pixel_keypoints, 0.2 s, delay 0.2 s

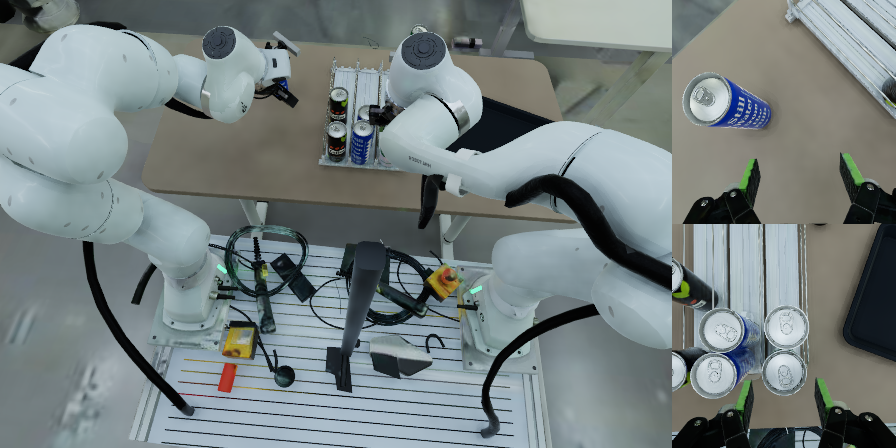R 147 -237 935, 3 10 99, 100 8 -4, 62. L -156 -366 1073, 20 -4 98, 77 62 -13, 84. Camera 907, 1 -43 -90

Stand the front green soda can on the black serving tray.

R564338547543364541572367541 L429286500460324499430290501
